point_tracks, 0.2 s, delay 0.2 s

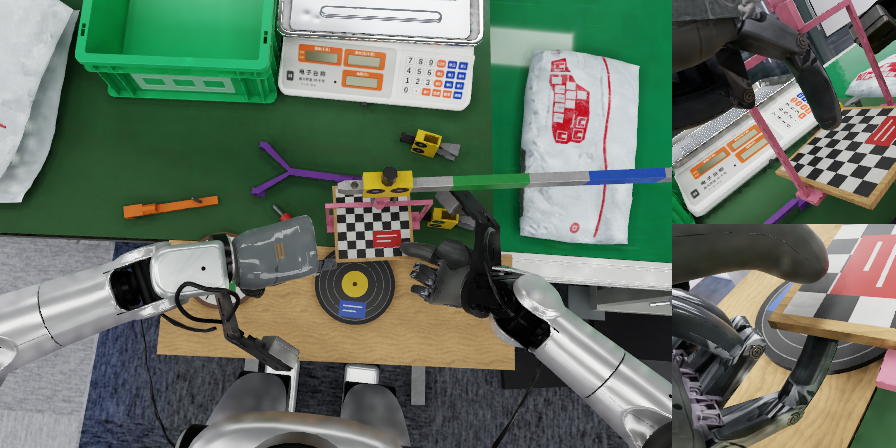R 107 38 835, -99 -10 12, 9 24 97, 21, tips 65 140 102, 66 140 131, 26 100 80, 22 99 84, 8 124 87. L -42 66 760, 33 0 95, -91 29 31, 66, tips 47 -114 134, 25 -156 151, -11 -109 87, -17 -112 85, -26 -133 88. Camera 908, 0 -20 -98
0: (484.1, 256.8, 0.821)
1: (405.4, 245.7, 0.815)
2: (404.5, 250.8, 0.855)
3: (0.065, 0.140, 0.102)
4: (0.066, 0.140, 0.131)
5: (0.026, 0.100, 0.080)
6: (0.022, 0.099, 0.084)
7: (0.008, 0.124, 0.087)
10: (268.1, 278.6, 0.647)
11: (279.2, 278.5, 0.774)
12: (333.6, 262.5, 0.747)
13: (0.047, -0.114, 0.134)
14: (0.025, -0.156, 0.151)
15: (-0.011, -0.109, 0.087)
16: (-0.017, -0.112, 0.085)
17: (-0.026, -0.133, 0.088)

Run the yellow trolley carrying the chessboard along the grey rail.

0: (516.7, 260.1, 0.815)
1: (437.8, 248.9, 0.806)
2: (435.1, 254.3, 0.850)
10: (268.1, 278.5, 0.647)
11: (278.2, 278.7, 0.774)
12: (334.9, 262.0, 0.746)
13: (0.047, -0.114, 0.133)
